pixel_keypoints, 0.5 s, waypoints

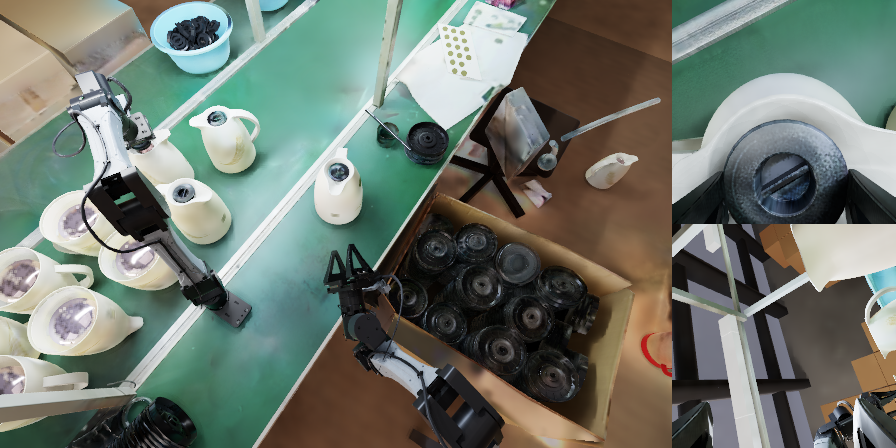R 19 69 799, -16 -96 21, -56 26 79, 68. L -549 -233 937, -20 4 98, 88 -43 20, 58. Camera 959, 0 -43 -90

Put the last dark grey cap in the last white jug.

R516620500520537497497549504 L287357505312374500299382509
